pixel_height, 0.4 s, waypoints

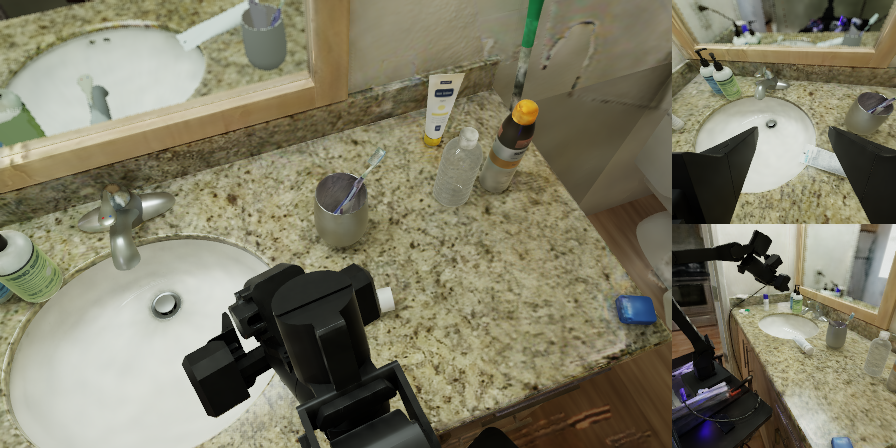R -82 507 210, -50 54 68, 83 9 55, 66. Camera 758, 0 85 52, 100 1 0

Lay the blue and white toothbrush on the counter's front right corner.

R279291239502506507498
